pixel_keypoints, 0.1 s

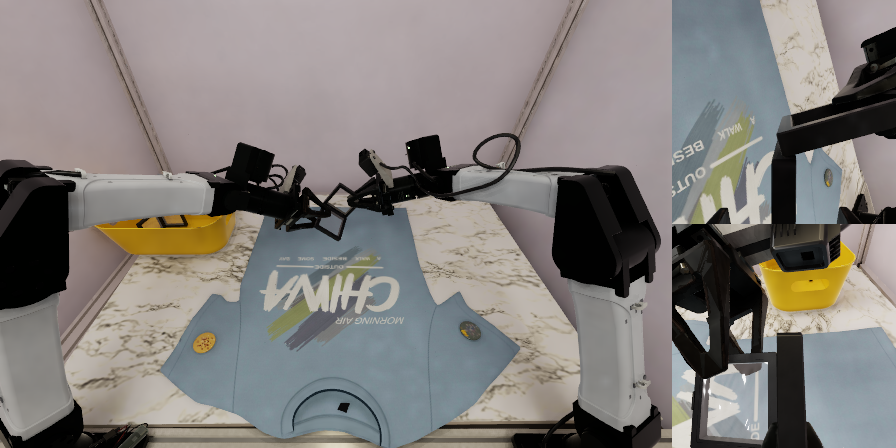R 41 -58 642, -95 18 24, 8 -62 78, 10. L -39 -18 628, 83 21 52, 56 -41 -73, 53. Camera 561, 1 -77 -64

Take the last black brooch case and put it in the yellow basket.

R568448501517468505517460496 L435470503492481504478498496
